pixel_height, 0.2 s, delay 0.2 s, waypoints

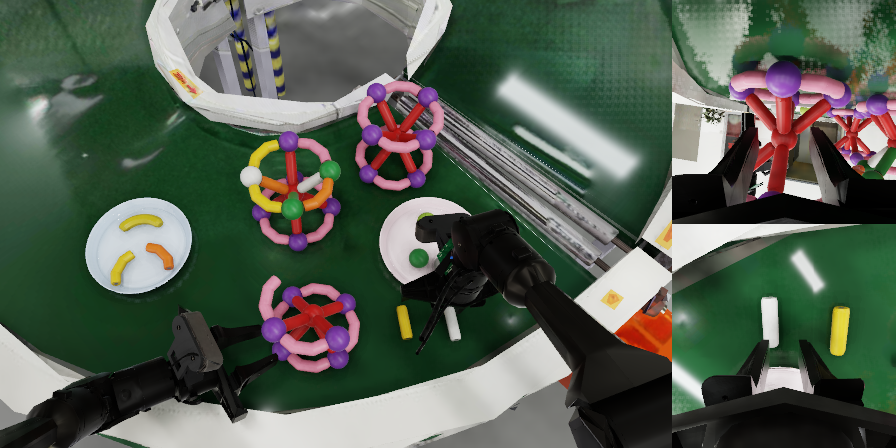R 164 791 244, -2 100 -6, -99 -3 -11, 26. L -110 767 180, 80 41 44, -52 9 85, 42. Camera 838, -1 90 44, 100 1 0

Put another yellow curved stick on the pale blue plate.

R453313045493498495499 L265347065498499501499
